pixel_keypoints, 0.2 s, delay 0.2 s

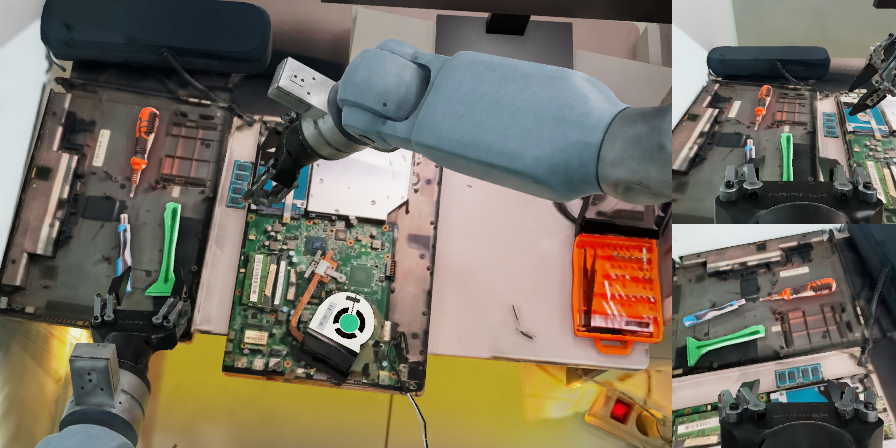R -104 -63 1075, -52 22 83, 28 -87 40, 75. L -215 58 1010, 4 -58 81, 100 5 -1, 59. Camera 1063, 0 -33 -94

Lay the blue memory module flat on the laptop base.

R451378508405476513423372510 L289689479353584481275580481
